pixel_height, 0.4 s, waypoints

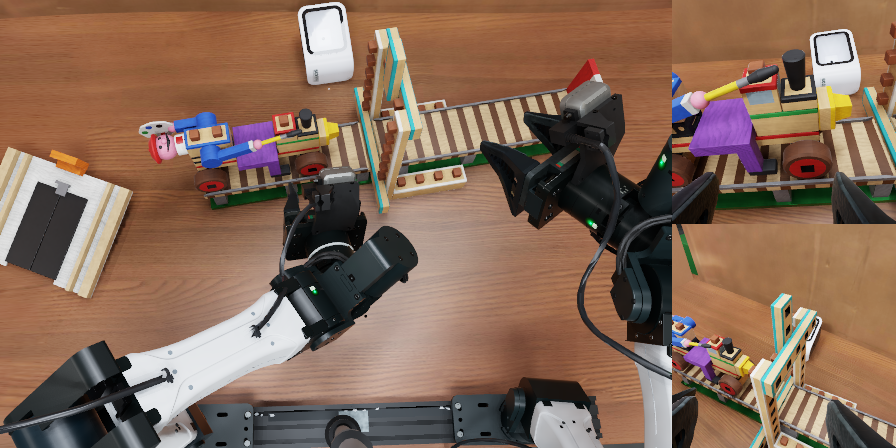R 188 531 272, -60 31 74, 79 9 60, 57. L -27 712 282, -24 34 91, 97 16 19, 52. Camera 910, 1 95 31, 100 -1 0

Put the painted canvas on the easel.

R510137378500500500501 L215211178450504529520
